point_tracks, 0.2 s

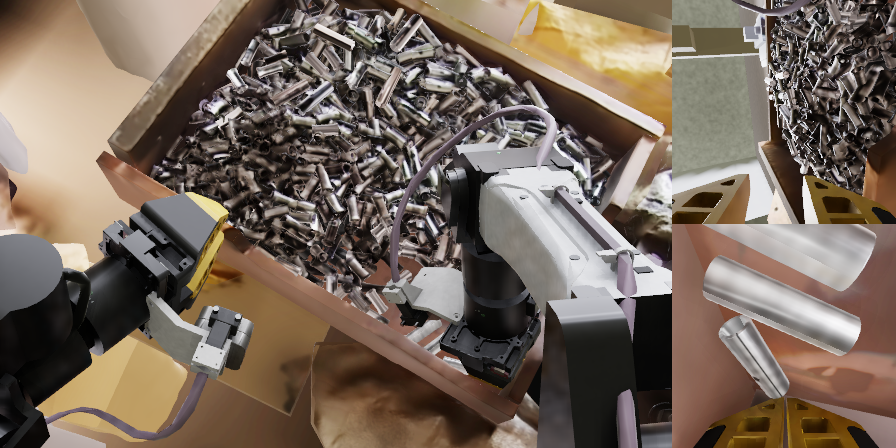R 157 141 707, 15 70 70, 54 -65 53, 0. L -102 3 595, 63 -52 58, -23 59 78, 27. Camera 702, 0 -37 -93
0: (496.9, 290.6, 0.623)
1: (491.7, 376.3, 0.702)
2: (500.4, 360.8, 0.713)
10: (91.1, 314.4, 0.525)
11: (208.6, 244.0, 0.613)
12: (214.1, 210.9, 0.576)

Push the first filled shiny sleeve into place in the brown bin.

0: (496.8, 292.2, 0.624)
1: (491.5, 377.9, 0.703)
2: (500.1, 362.5, 0.714)
10: (91.2, 314.6, 0.525)
11: (208.7, 244.1, 0.613)
12: (214.2, 211.0, 0.576)
